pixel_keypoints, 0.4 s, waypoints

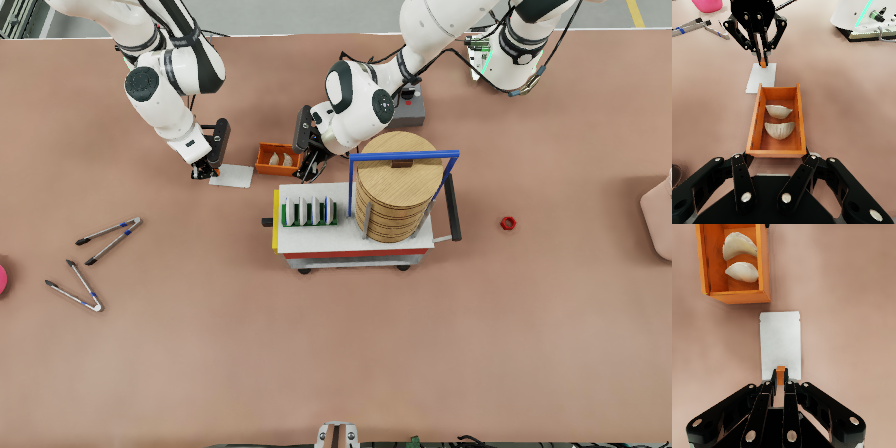R -344 -149 1039, 8 35 93, -11 93 -34, 14. L -109 -172 1048, -60 22 77, 11 -93 34, 75. Camera 933, -2 -35 -94

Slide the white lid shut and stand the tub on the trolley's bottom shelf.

R360385497379415495377424499 L486386500463397494460423507
